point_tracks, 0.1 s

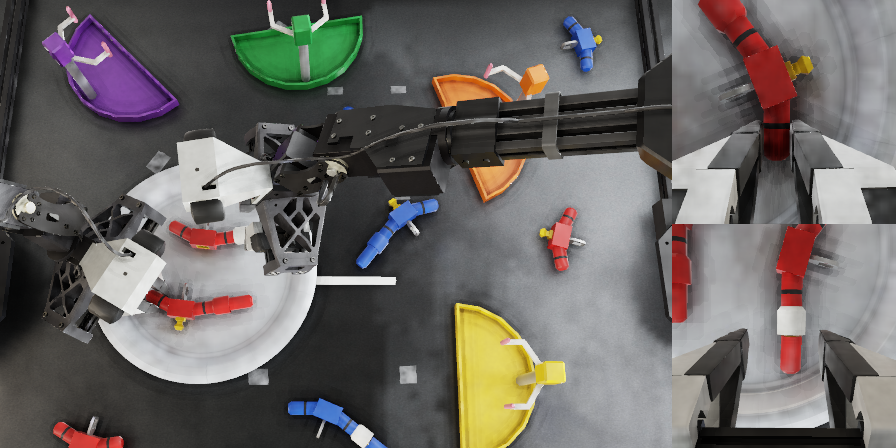R -96 2 773, -47 33 82, -17 -95 28, 38. L -203 84 791, 42 46 79, -48 85 -24, 14. Camera 802, 0 -28 -96
0: (294.2, 186.0, 0.675)
1: (252.1, 251.5, 0.765)
2: (245.1, 201.6, 0.782)
10: (81.5, 253.4, 0.696)
11: (148.2, 311.4, 0.787)
12: (164.2, 285.4, 0.795)

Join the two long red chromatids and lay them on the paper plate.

0: (294.0, 186.0, 0.675)
1: (252.2, 251.5, 0.765)
2: (245.1, 201.6, 0.782)
10: (74.7, 249.5, 0.679)
11: (147.4, 303.5, 0.771)
12: (157.1, 287.7, 0.776)
